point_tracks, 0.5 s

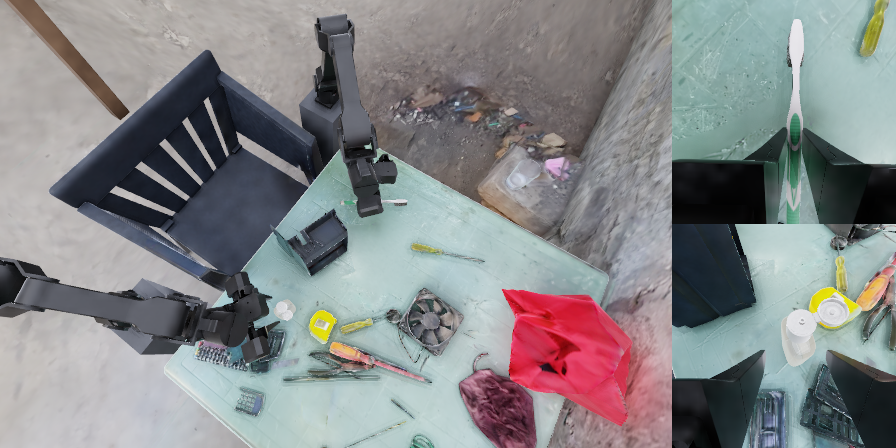R -153 205 753, 60 6 80, 37 86 -35, 56. L 100 -64 886, 32 52 79, 7 82 -57, 9. Camera 862, 0 -37 -93
0: (226.6, 319.9, 0.657)
1: (266.4, 295.8, 0.766)
2: (276.0, 326.7, 0.740)
10: (361.0, 172.5, 0.791)
11: (372.7, 204.9, 0.878)
12: (371.3, 196.6, 0.895)

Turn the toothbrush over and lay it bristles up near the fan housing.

0: (226.6, 320.0, 0.657)
1: (266.5, 295.9, 0.766)
2: (276.0, 326.6, 0.740)
10: (360.6, 133.0, 0.764)
11: (364.8, 182.5, 0.803)
12: (360.0, 181.0, 0.819)
